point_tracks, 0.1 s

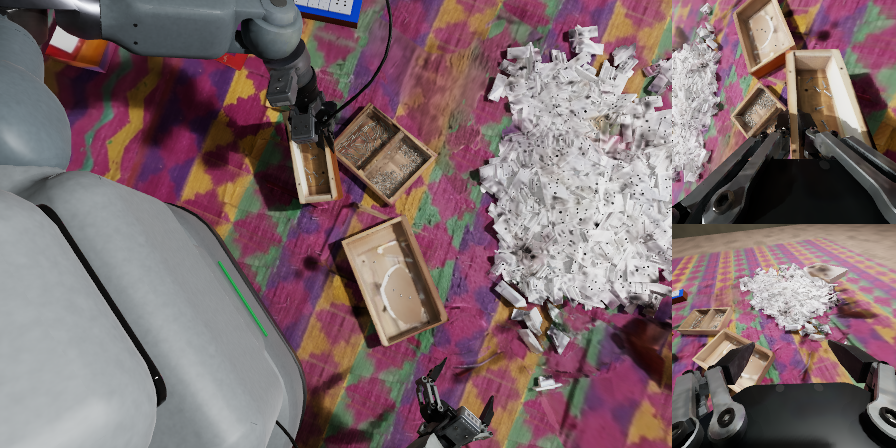R 232 266 986, 52 -56 64, 77 64 -6, 101. L -12 -145 1111, 30 55 78, -95 8 31, 10. Camera 1233, 0 -8 -100
0: (441.7, 431.7, 0.909)
1: (442.1, 353.9, 0.989)
2: (496.7, 399.6, 0.982)
10: (309.1, 106.2, 1.017)
11: (322.7, 150.8, 1.115)
12: (337.1, 148.9, 1.106)

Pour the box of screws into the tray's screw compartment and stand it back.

10: (314.3, 99.9, 0.999)
11: (334.9, 140.3, 1.099)
12: (344.4, 139.5, 1.090)
